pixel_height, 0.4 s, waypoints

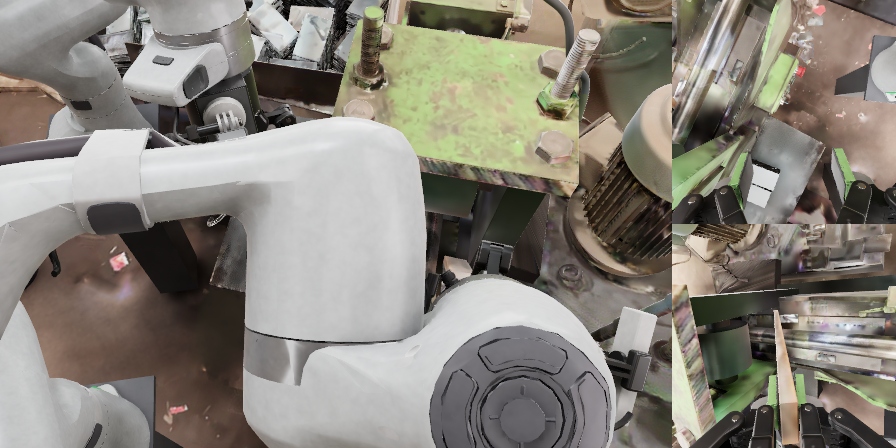R 138 520 197, 20 87 45, -20 49 -85, 15. L -104 566 354, 11 94 -33, -95 0 -31, 74. Camera 974, 0 87 49, 100 0 0

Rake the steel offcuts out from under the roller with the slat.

R464344453498507501485 L248197409500500500501
